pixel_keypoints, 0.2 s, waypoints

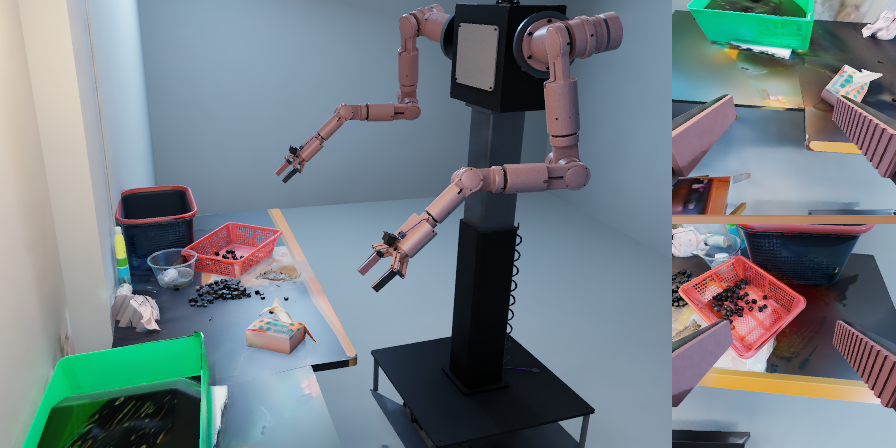R -199 -162 2224, -71 71 1, -33 -34 88, 81. L 69 130 1429, -71 70 2, -30 -34 89, 81. Base. Camera 852, 0 -94 -34

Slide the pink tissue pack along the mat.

R468396500448438500440426500 L568530500 B509503500
